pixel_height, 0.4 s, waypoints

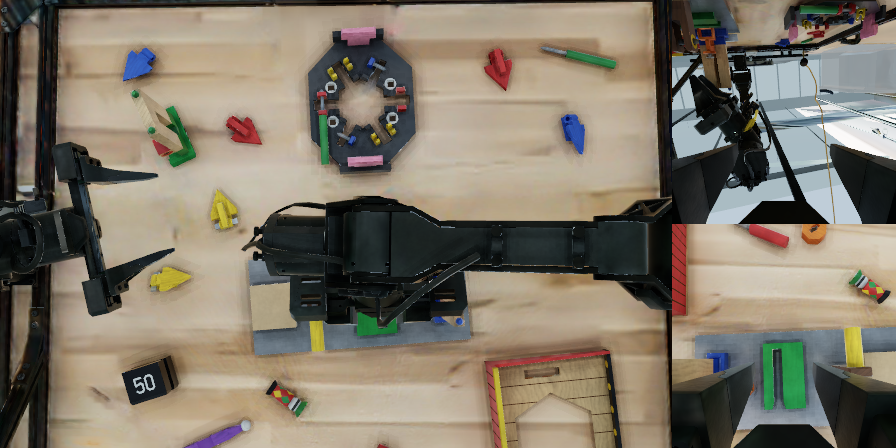R 24 744 -71, 3 89 -46, -100 1 -4, 45. L -222 686 47, 97 8 22, -21 -7 97, 80. Camera 870, -3 100 5, 100 3 0

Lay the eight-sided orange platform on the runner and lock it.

R368337124499501500501 L156215184
